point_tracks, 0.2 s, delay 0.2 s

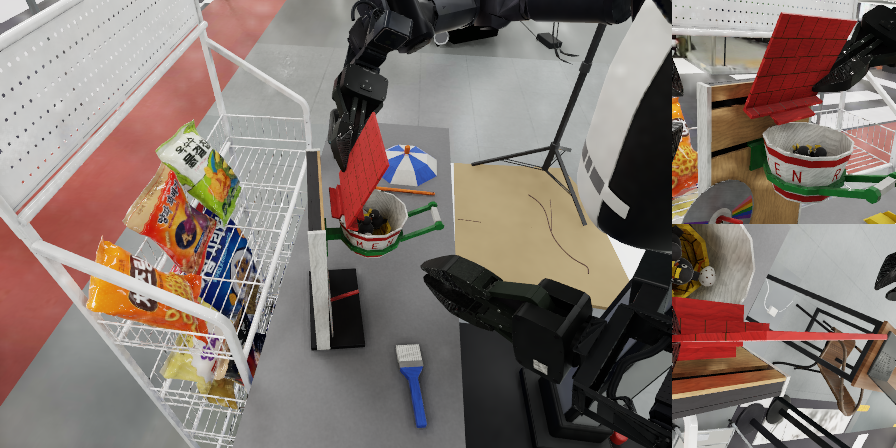R 18 -97 690, -17 96 -23, -91 -24 -34, 4. L 114 61 500, -65 -29 71, 28 77 57, 21. Camera 763, -1 -70 -71
0: (358.0, 100.0, 0.718)
1: (353.4, 167.2, 0.695)
2: (340.2, 163.1, 0.686)
10: (529.8, 320.7, 0.415)
11: (434.4, 286.9, 0.512)
12: (429.0, 262.7, 0.488)

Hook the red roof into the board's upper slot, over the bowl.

0: (351.8, 98.1, 0.713)
1: (345.1, 165.3, 0.689)
2: (334.0, 161.7, 0.682)
10: (529.6, 320.6, 0.415)
11: (434.2, 287.1, 0.512)
12: (428.8, 262.5, 0.488)
